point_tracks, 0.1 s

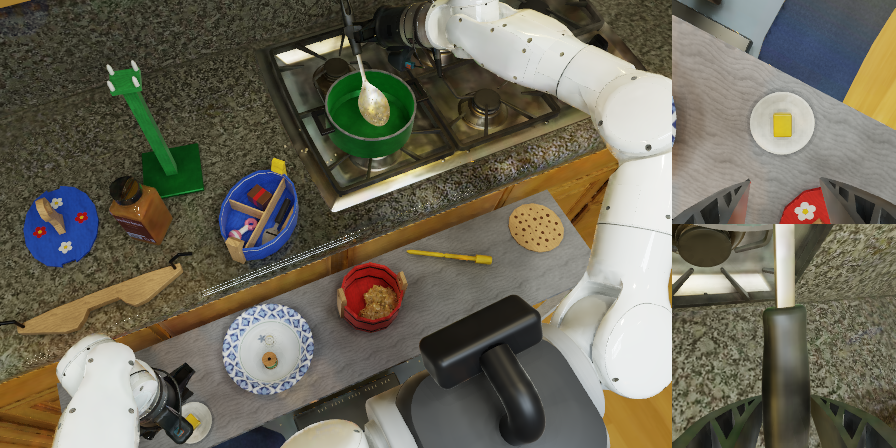R 35 -398 1036, -67 -24 71, -72 44 -53, 23. L -282 328 885, -1 46 89, -63 69 -37, 40. Camera 977, 0 -46 -89
0: (397.3, 26.6, 0.952)
1: (360.4, 26.0, 1.048)
2: (345.4, 31.1, 1.025)
10: (152.0, 401.9, 0.779)
11: (160.7, 427.0, 0.874)
12: (186.3, 398.6, 0.896)

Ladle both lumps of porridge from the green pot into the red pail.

0: (395.1, 36.8, 0.978)
1: (358.1, 38.2, 1.073)
2: (347.4, 41.7, 1.057)
10: (152.0, 402.0, 0.779)
11: (160.6, 427.1, 0.874)
12: (186.3, 398.6, 0.896)
